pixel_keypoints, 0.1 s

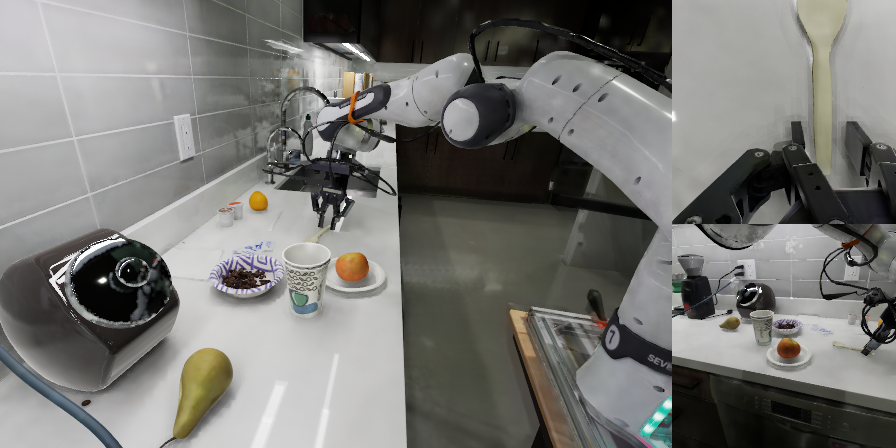R -27 3 1007, -20 98 1, -91 -19 36, 37. Camera 422, 4 -92 -40

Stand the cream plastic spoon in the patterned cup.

R499443501495503508489501495
